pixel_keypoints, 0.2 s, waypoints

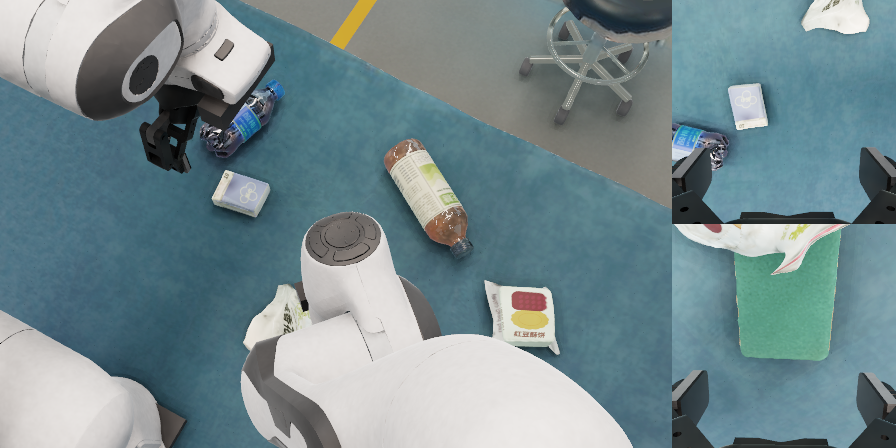R 32 204 916, 8 59 81, 94 -31 13, 85. L -147 -101 813, 0 40 91, -48 80 -35, 85. Camera 1008, 0 -39 -92

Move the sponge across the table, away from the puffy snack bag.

R520676506489759506560722505
